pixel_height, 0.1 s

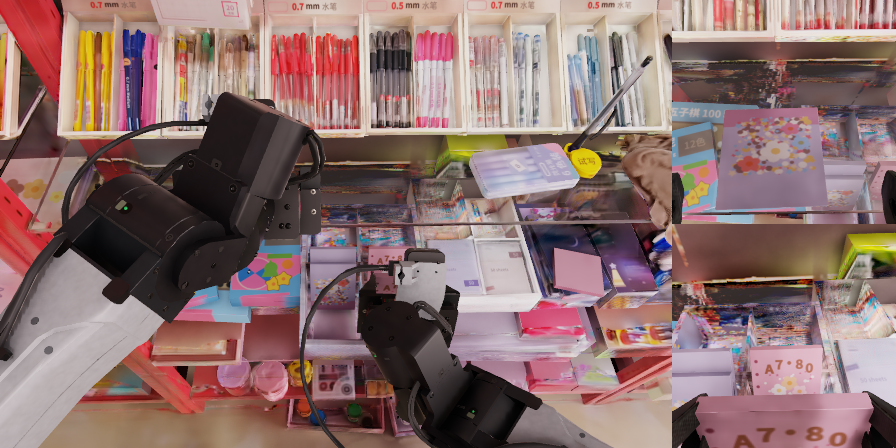R 93 540 285, 0 39 92, 100 1 -1, 74. L -85 400 327, -2 65 76, 100 0 3, 97. Camera 712, 1 82 58, 100 -1 0

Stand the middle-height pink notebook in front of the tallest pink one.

R401288159498499497493 L253190314498499501501
